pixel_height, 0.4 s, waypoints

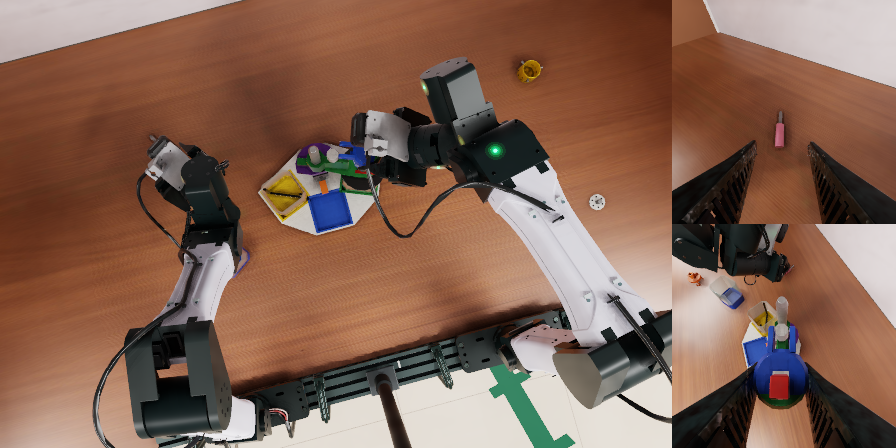R 50 688 138, -69 72 6, 8 0 100, 44. L -297 827 156, -62 49 61, 69 -2 72, 55. Camera 888, 0 100 4, 100 0 0

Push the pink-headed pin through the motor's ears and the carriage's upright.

R368154200500500500490 L175161053498499501499
